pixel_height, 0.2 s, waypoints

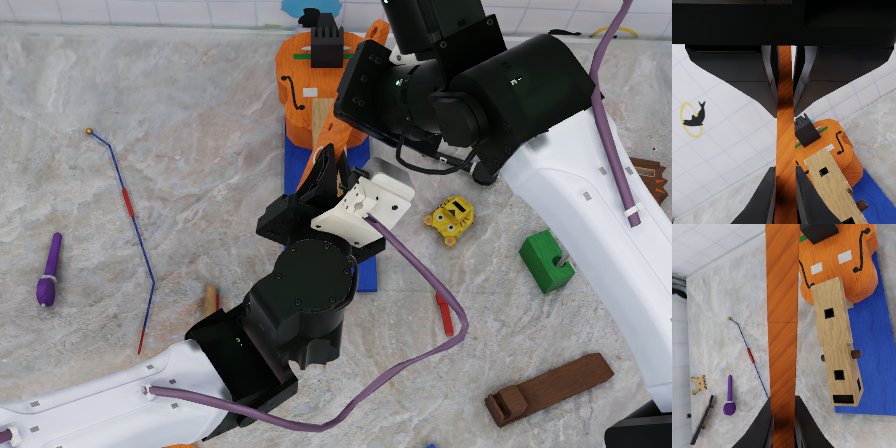R 30 559 424, -42 75 52, 83 54 -11, 9. L 9 580 375, 11 4 99, 84 53 -12, 9. Camera 841, 2 88 47, 100 -2 0

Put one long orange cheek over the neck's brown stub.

R354104281500500500491 L332159260500500500491
